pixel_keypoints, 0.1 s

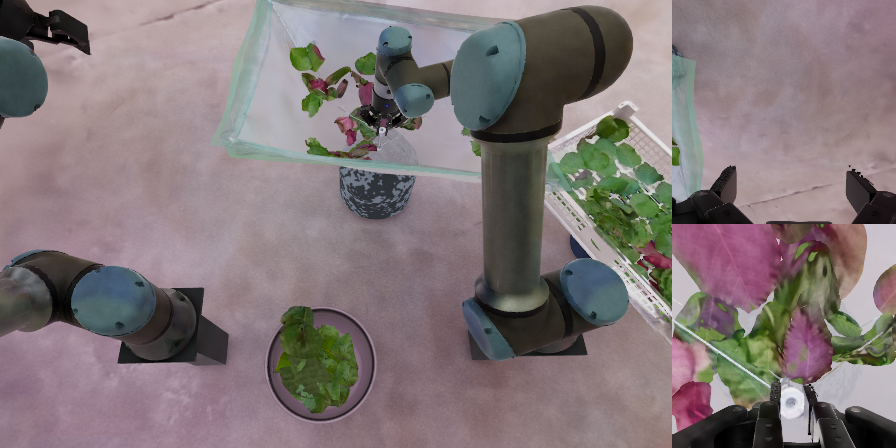R 132 -266 1178, 2 42 91, 100 8 -5, 20. L -459 -292 688, -1 -5 100, -100 5 -1, 88. Camera 1299, -1 -42 -91

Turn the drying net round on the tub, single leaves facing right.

R550320504542362503549363504 L170190500
